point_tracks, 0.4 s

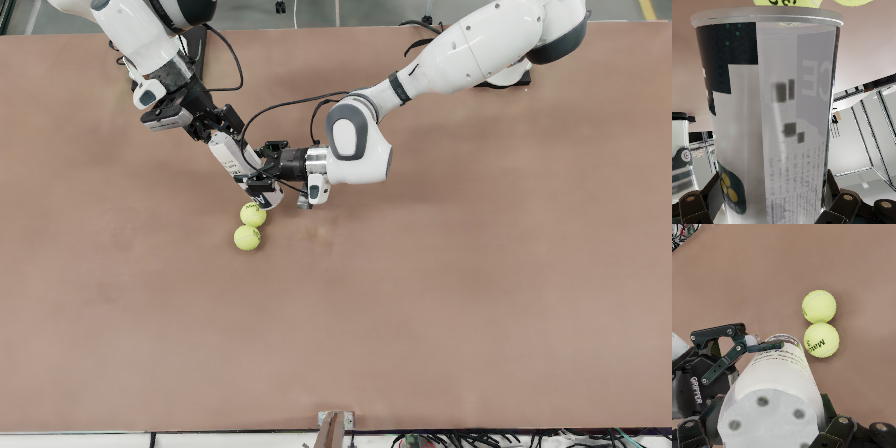R -236 -172 900, 41 60 69, -86 0 51, 74. L -222 -136 941, -95 -3 31, -20 80 -56, 75. Camera 1031, -2 -34 -94
0: (196.3, 105.1, 0.817)
1: (246.7, 145.7, 0.875)
2: (216.3, 149.9, 0.924)
10: (288.4, 165.6, 0.904)
11: (234.9, 181.5, 0.915)
12: (248.4, 152.2, 0.968)

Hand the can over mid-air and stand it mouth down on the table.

0: (195.6, 104.2, 0.815)
1: (239.3, 145.9, 0.884)
2: (221.8, 148.3, 0.912)
10: (288.5, 165.3, 0.904)
11: (237.9, 174.8, 0.925)
12: (245.7, 157.9, 0.956)
